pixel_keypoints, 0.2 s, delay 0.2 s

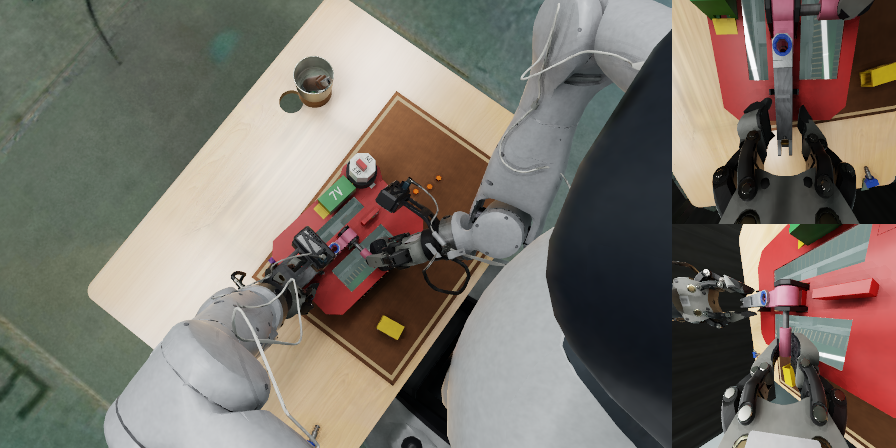R 66 63 1026, -81 24 53, 45 -33 83, 15. L -56 99 1019, 34 -20 92, 70 71 -11, 32. Camera 1109, 0 -17 -98

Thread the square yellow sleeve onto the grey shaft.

R596530500534556506538549494 L430630446474617451452579453
